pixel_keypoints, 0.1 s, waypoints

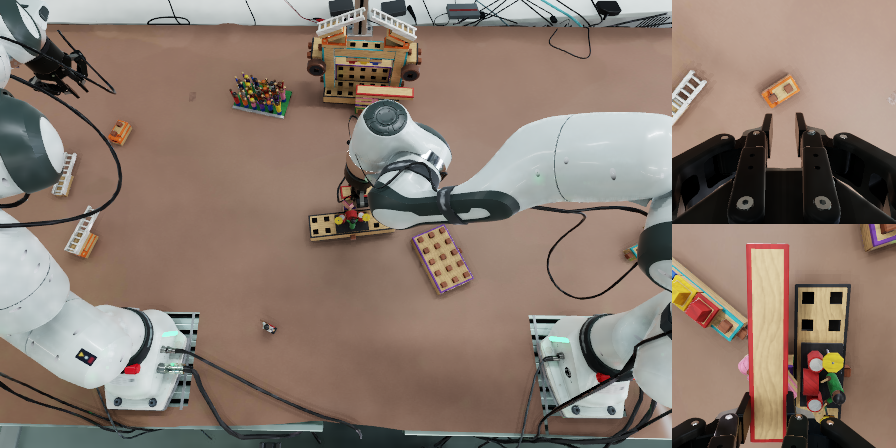R 44 -81 992, -9 25 96, 11 96 -24, 31. L -638 -332 1000, 0 25 97, 77 -62 16, 23. Camera 1044, -1 -33 -95

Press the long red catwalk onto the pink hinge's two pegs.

R524424504518445499518456507 L211254500253293501236309499
